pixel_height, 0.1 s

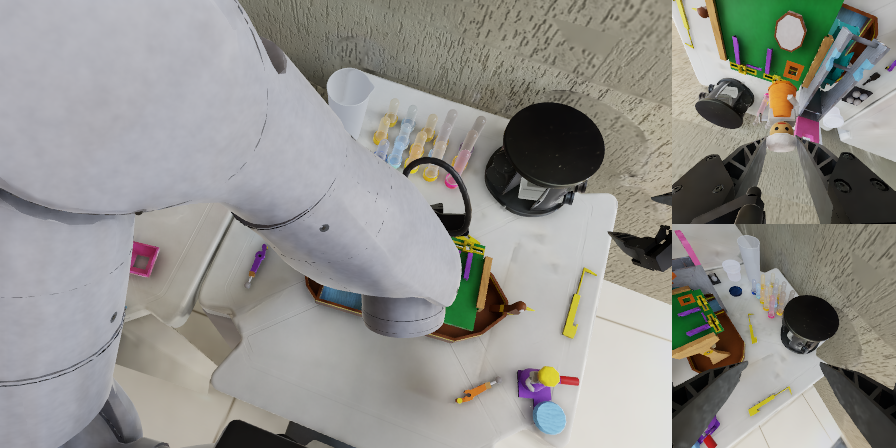R 431 607 269, -24 79 57, 80 -16 57, 82. L 109 596 282, 21 76 62, -97 22 7, 32. Camera 897, 0 92 39, 100 0 0

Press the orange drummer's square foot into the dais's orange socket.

R637217290500500500501 L414210289505508507468
